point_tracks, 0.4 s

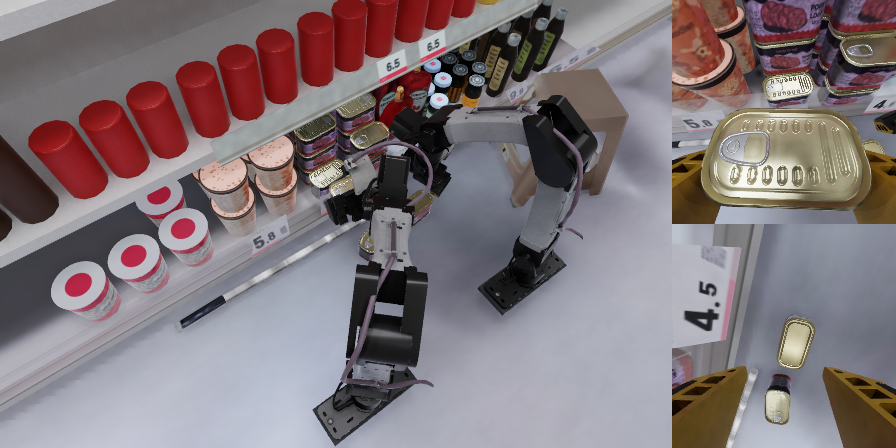R 212 -108 1136, 2 35 94, 81 54 -22, 74. L 38 -64 996, -38 -20 90, 87 -41 27, 93. Camera 1060, 0 -52 -86
0: (427.3, 158.2, 1.024)
1: (403.7, 171.8, 1.146)
2: (435.3, 191.0, 1.126)
10: (377.9, 204.0, 0.888)
11: (374.3, 185.4, 1.012)
12: (330.9, 205.5, 0.981)

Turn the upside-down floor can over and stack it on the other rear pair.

0: (428.4, 164.2, 1.056)
1: (408.5, 183.5, 1.177)
2: (437.0, 203.3, 1.141)
10: (373.7, 187.7, 0.907)
11: (361.8, 167.8, 1.022)
12: (329.4, 185.5, 0.996)
